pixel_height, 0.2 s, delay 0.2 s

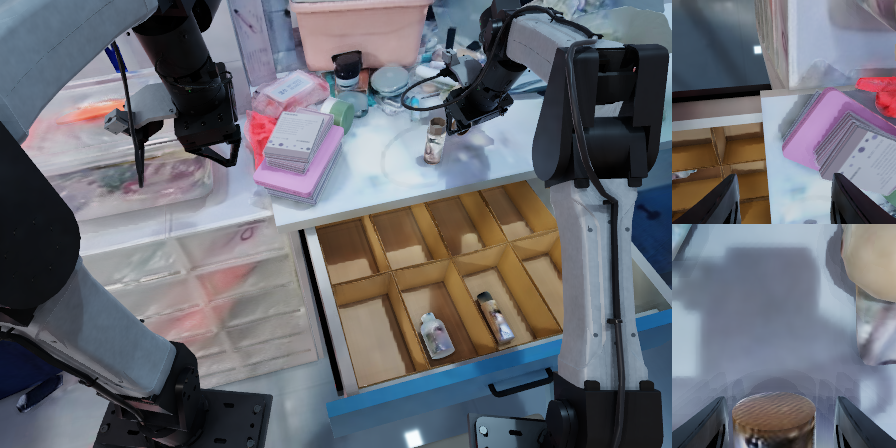R 221 547 636, -15 94 31, 89 0 45, 53. L -165 375 411, 3 99 15, -22 -14 97, 46. Camera 567, -4 80 59, 100 5 0

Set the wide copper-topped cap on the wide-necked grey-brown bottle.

R461124021500500500497 L225146192500500500501
